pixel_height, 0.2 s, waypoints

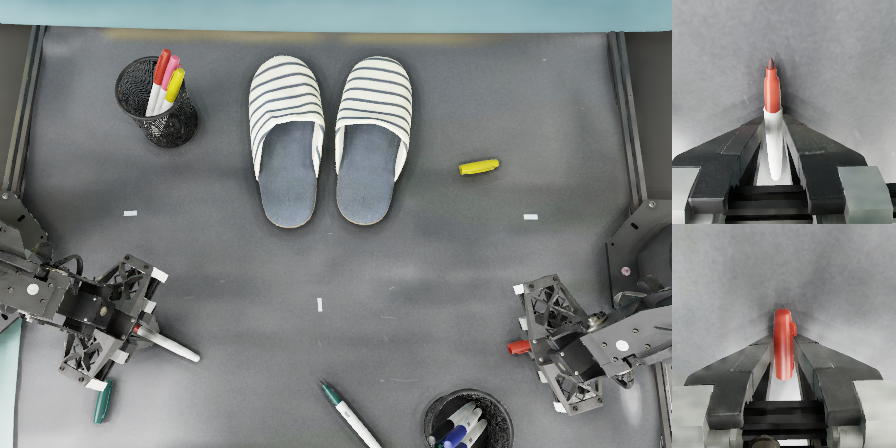R 246 771 69, -2 99 10, 28 10 -95, 11. L -246 771 80, 19 98 -9, 44 -1 90, 10. Camera 784, -1 96 28, 100 1 0

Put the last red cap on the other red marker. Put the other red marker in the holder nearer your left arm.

R534342021500501500489 L147334019500501499490
